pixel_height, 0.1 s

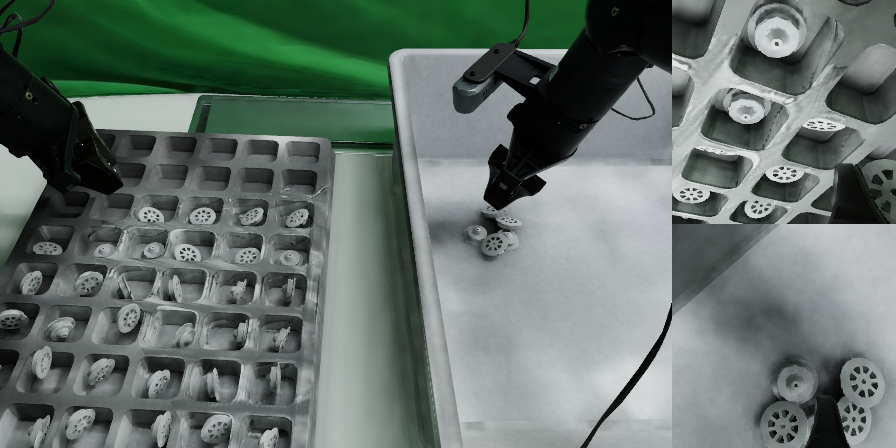R 183 438 448, -19 97 16, 62 -1 79, 47. L -234 429 449, 37 91 20, -41 -3 91, 27. Camera 509, 1 75 66, 100 -1 0

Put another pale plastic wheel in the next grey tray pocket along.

R508191058497499498501 L099175072498497501478
